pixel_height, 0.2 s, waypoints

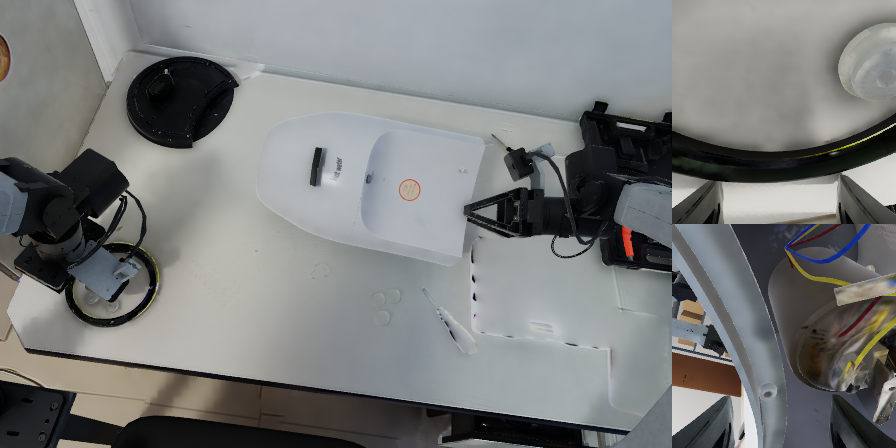R 268 594 340, -97 20 11, 22 89 39, 48. L -337 704 279, -30 95 12, -42 -2 -91, 57. Camera 720, 9 88 46, 99 -11 0

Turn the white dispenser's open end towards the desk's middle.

R470202144507500504499 L067259014502501502499
